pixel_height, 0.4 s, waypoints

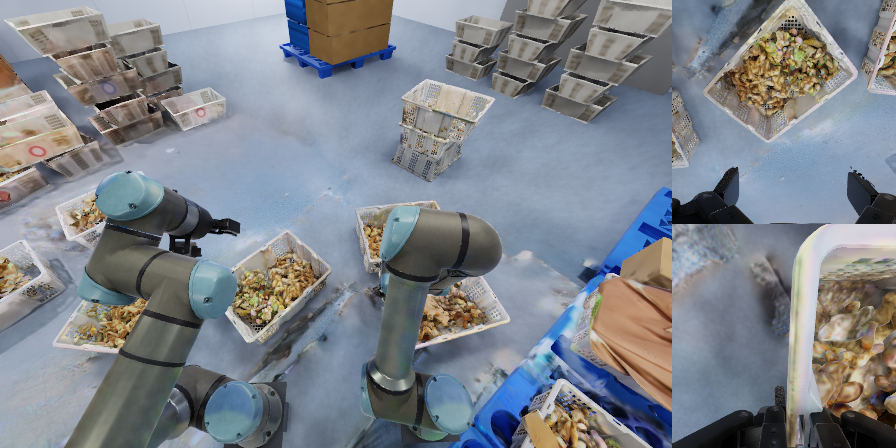R 217 1078 449, 5 98 -20, 97 0 25, 14. L -318 535 407, -3 89 45, -100 -2 -3, 88. Camera 1238, -1 78 63, 100 1 0

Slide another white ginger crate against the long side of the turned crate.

R387297162500501500486 L218232703500500500501
